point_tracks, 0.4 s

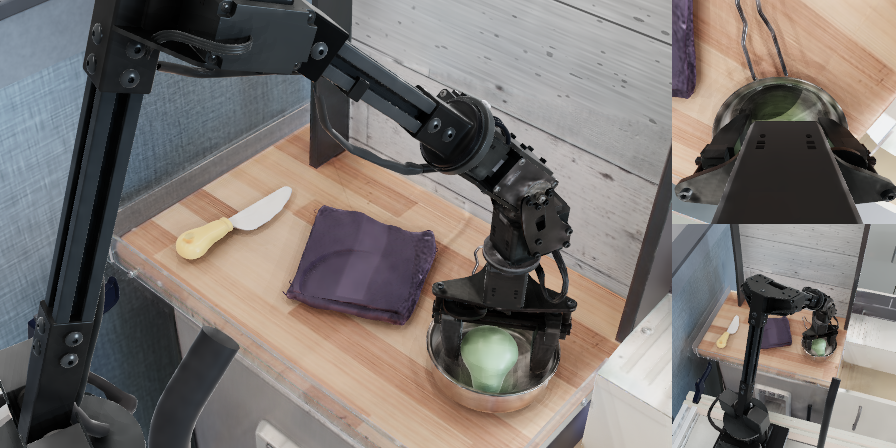R 119 91 725, 2 75 66, 98 11 -15, 52. Camera 567, 0 -76 -66
0: (512.5, 225.6, 0.646)
1: (447.6, 339.5, 0.731)
2: (544.6, 352.1, 0.720)

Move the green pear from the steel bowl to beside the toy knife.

0: (512.0, 226.3, 0.647)
1: (444.7, 340.1, 0.731)
2: (541.3, 353.8, 0.721)
